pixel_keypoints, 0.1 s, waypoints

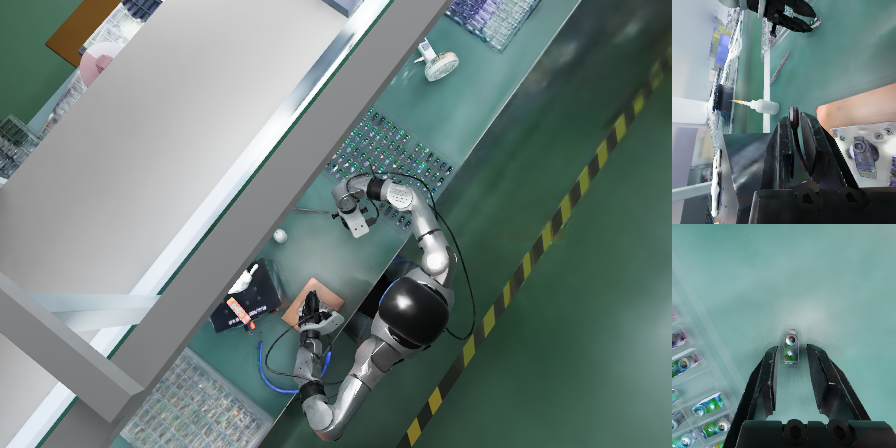R 53 1 1464, 18 48 86, -90 44 -5, 25. L -65 199 1333, 1 -82 57, 49 50 71, 8. Camera 1460, 0 -15 -99

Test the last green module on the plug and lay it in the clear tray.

R511470500525495500509506500 L475668499478609497474605501
